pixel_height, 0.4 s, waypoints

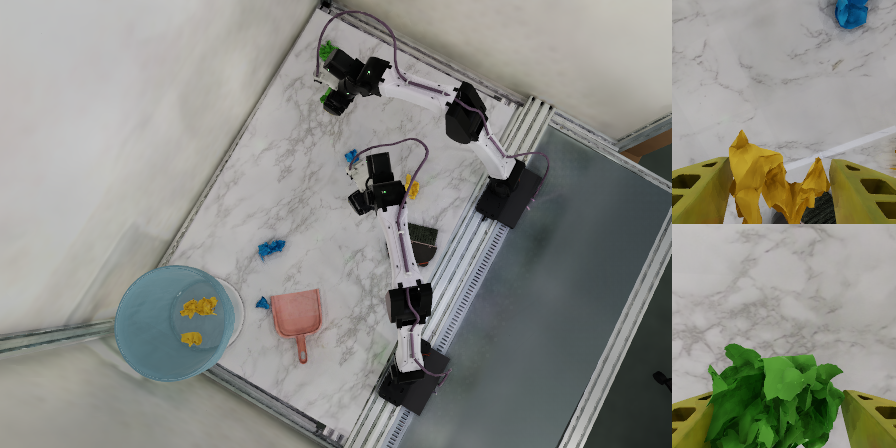R -6 1262 554, -36 91 19, 46 0 89, 65. L 82 1233 249, -19 97 17, 82 6 57, 52. Camera 1344, 0 99 14, 100 0 0

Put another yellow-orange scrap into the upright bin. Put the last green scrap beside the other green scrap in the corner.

R354060082502526503495 L325218224522483522495
